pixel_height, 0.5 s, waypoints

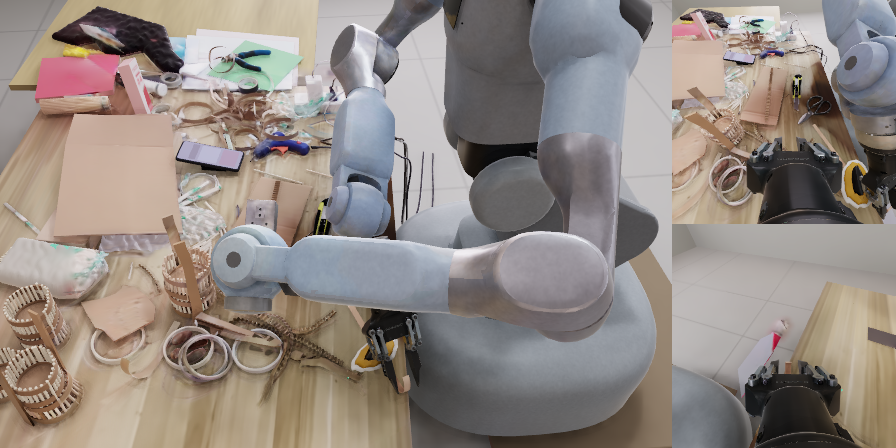R 112 930 594, 27 74 -62, -91 0 -40, 36. L -94 811 722, 4 78 62, 100 1 -7, 27. Camera 973, 0 69 72, 100 0 0

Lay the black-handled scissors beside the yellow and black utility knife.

R393341085506509499501 L282278161500500500501
